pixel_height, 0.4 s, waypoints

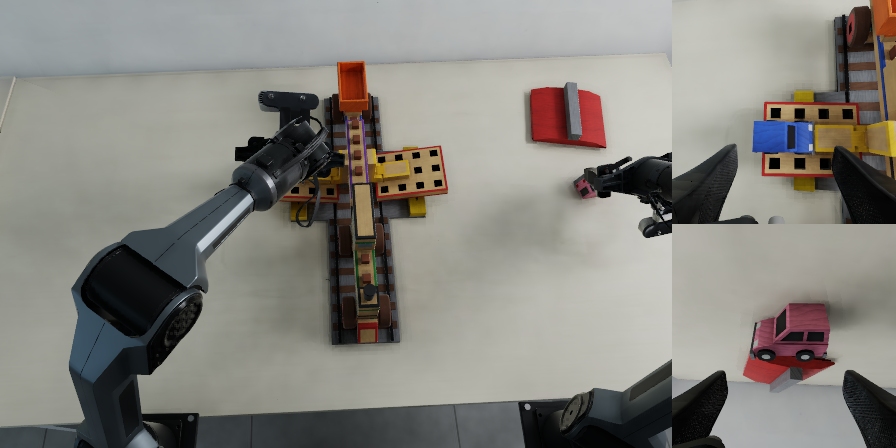R 490 753 465, -11 76 64, -98 1 -19, 95. L -83 696 454, -17 85 50, 98 17 4, 79. Camera 827, 0 90 43, 100 0 0

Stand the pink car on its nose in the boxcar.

R615174067499500501501 L287159131500500500501
